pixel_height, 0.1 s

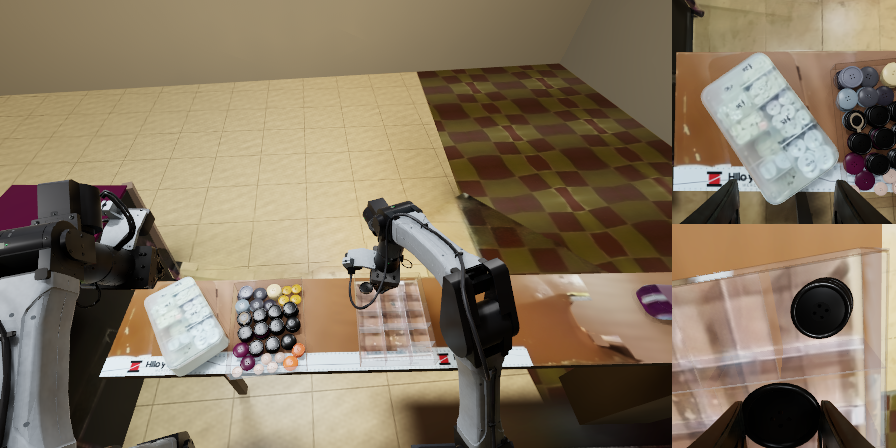R 122 733 431, -5 100 -4, 13 5 99, 35. L -337 511 322, -2 89 46, 100 1 3, 43. Camera 815, 1 76 65, 100 -1 0

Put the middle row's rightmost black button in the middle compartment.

R391279087504483500497 L146272305500500500499
